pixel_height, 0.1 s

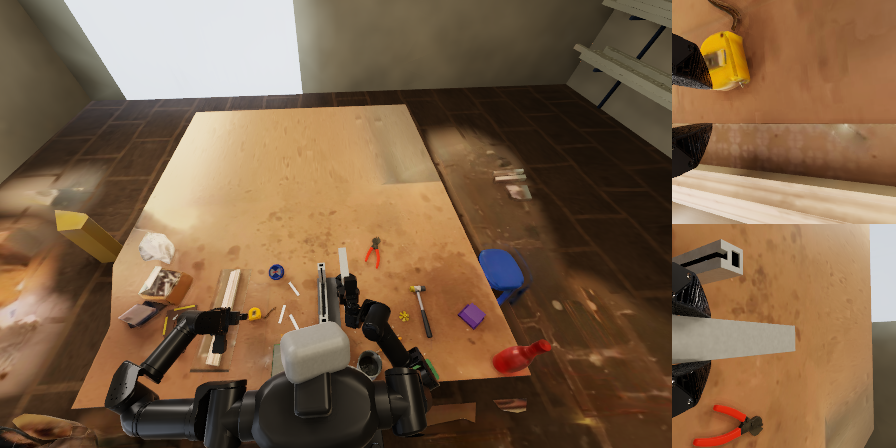R 35 1082 566, -8 45 89, 100 1 8, 36. L -465 1242 438, 0 92 39, -100 -1 4, 29. Camera 1307, 0 78 63, 100 1 0

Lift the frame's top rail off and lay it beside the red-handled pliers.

R358273201499503499489 L255313069497505498499
